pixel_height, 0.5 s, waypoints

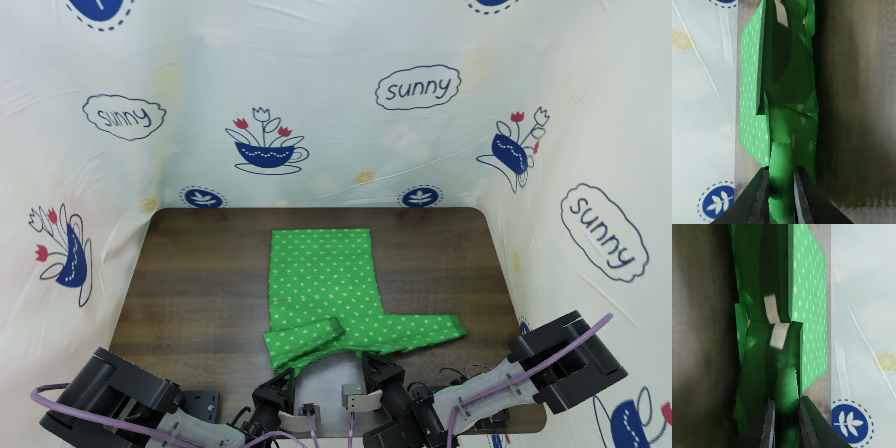R 88 810 184, -46 39 80, -1 -90 43, 11. L -78 812 150, 36 38 86, 5 91 -42, 11. Camera 880, 2 83 56, 100 -3 0

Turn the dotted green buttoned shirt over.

R373360062495501497489 L297380061493499499489
